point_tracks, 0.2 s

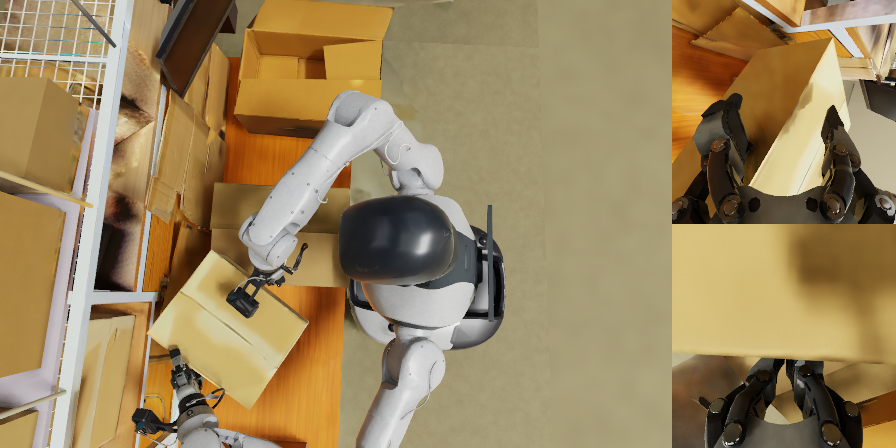R -169 143 1058, -13 47 87, -79 -58 19, 0. L -363 325 984, -46 -51 73, -16 -76 -63, 72. Camera 1485, 0 -17 -99
0: (268.4, 261.9, 0.953)
1: (271.8, 283.0, 1.056)
2: (265.8, 278.2, 1.060)
10: (192.1, 404.5, 0.896)
11: (173.3, 351.3, 0.955)
12: (188.6, 373.1, 1.013)

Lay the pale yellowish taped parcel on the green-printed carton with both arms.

0: (268.0, 256.1, 0.950)
1: (270.8, 279.3, 1.050)
2: (264.8, 274.4, 1.054)
10: (194.6, 392.2, 0.894)
11: (177.4, 338.4, 0.951)
12: (191.2, 360.2, 1.009)
